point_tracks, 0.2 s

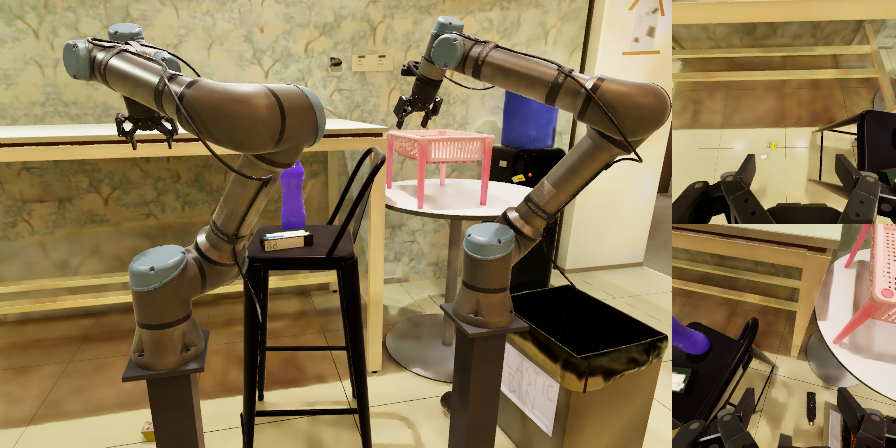R 231 -299 1327, -21 71 67, 90 -13 42, 88. L -508 -211 1187, -8 71 70, 98 -7 18, 87. Camera 1160, -1 -96 -28
0: (424.1, 92.3, 1.246)
1: (396.1, 128.4, 1.304)
2: (424.6, 127.0, 1.350)
10: (143.0, 109.3, 1.104)
11: (173.5, 147.4, 1.197)
12: (132.6, 149.0, 1.178)

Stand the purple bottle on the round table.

0: (402.7, 85.3, 1.229)
1: (373.8, 121.8, 1.278)
2: (400.6, 120.6, 1.336)
